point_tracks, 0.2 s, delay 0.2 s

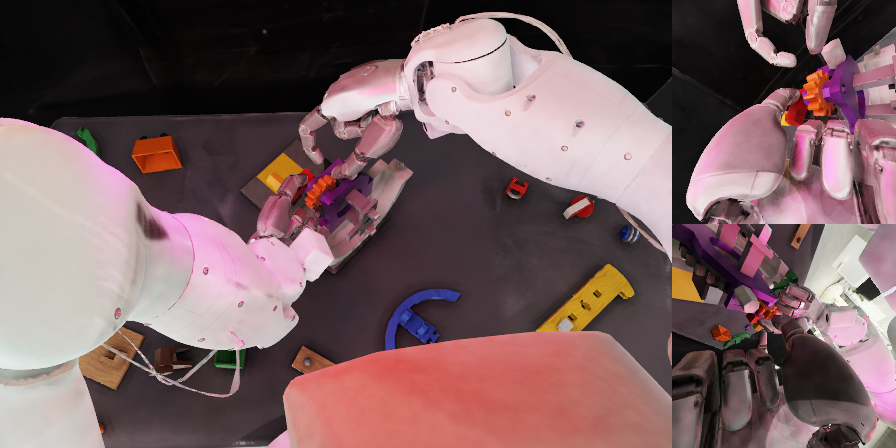R -12 -79 635, -34 67 66, 71 64 -28, 21, tips -45 -79 197, -43 -107 196, -25 -78 96, -5 -81 91, 14 -87 81. L -47 -61 680, 43 -84 33, 5 38 92, 15, tips -43 83 193, -44 107 194, -26 76 99, -5 79 94, 13 84 84. Camera 803, 0 -37 -93
0: (360.9, 88.6, 0.556)
1: (316.6, 156.1, 0.641)
2: (338.3, 174.7, 0.630)
3: (-0.045, -0.079, 0.197)
4: (-0.043, -0.107, 0.196)
5: (-0.025, -0.078, 0.096)
6: (-0.005, -0.081, 0.091)
7: (0.014, -0.087, 0.081)
10: (263.2, 253.7, 0.641)
11: (304.6, 187.0, 0.696)
12: (301.8, 175.8, 0.664)
13: (-0.043, 0.083, 0.193)
14: (-0.044, 0.107, 0.194)
15: (-0.026, 0.076, 0.099)
16: (-0.005, 0.079, 0.094)
17: (0.013, 0.084, 0.084)

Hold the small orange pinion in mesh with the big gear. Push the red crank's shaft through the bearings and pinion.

0: (411.4, 111.9, 0.540)
1: (361.3, 175.5, 0.630)
2: (386.1, 196.1, 0.618)
4: (-0.043, -0.106, 0.196)
10: (263.8, 255.8, 0.639)
11: (305.9, 190.8, 0.700)
12: (302.0, 175.3, 0.656)
13: (-0.046, 0.077, 0.195)
14: (-0.045, 0.110, 0.195)
